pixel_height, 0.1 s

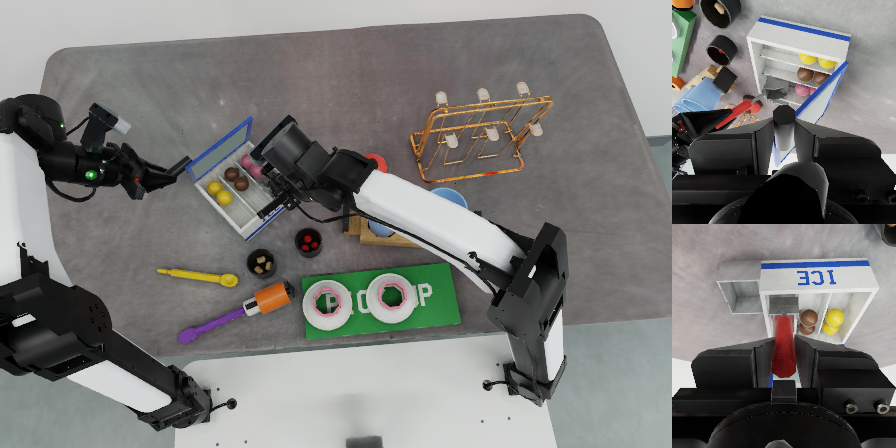R -96 650 319, -41 81 41, -73 -2 -68, 17. L -290 600 308, 61 75 24, -67 33 67, 17. Camera 796, -1 94 35, 100 1 0

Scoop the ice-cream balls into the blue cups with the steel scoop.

R289183139500501500483 L167176196500500500494
